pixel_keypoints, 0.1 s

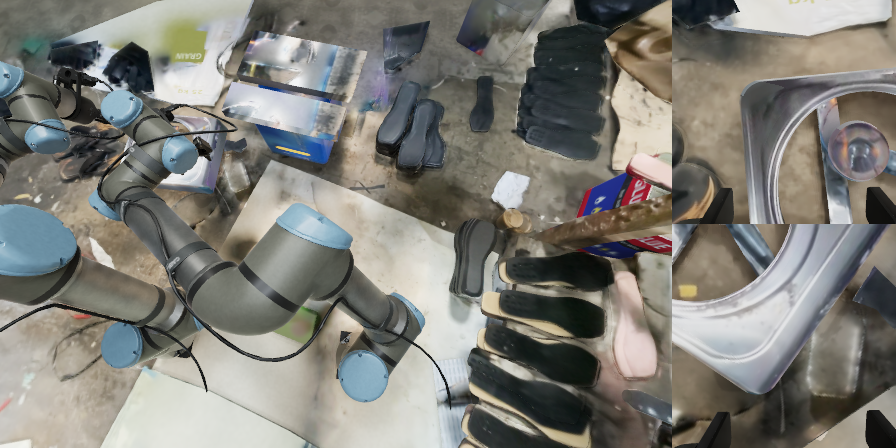R -429 -180 889, 2 16 99, 88 -48 6, 87. L -692 -322 929, 11 -5 99, 98 20 -9, 87. Camera 980, -5 -23 -97

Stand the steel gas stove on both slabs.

R338394516343431514376404515 L250337515303359513270350514
